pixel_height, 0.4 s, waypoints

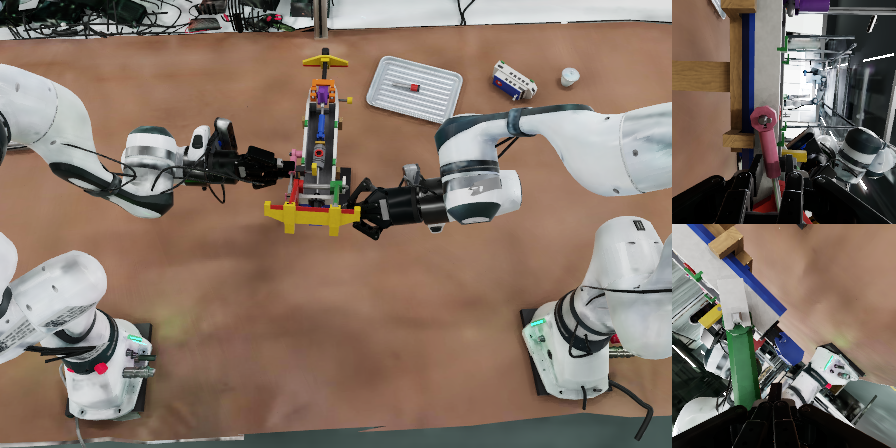R 4 936 469, -94 34 4, 21 67 -71, 0. L -100 973 596, 100 4 -2, 4 -100 4, 26. Camera 1221, 0 90 43, 100 0 0

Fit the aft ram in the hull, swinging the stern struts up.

R337220266 L275169250498500500501
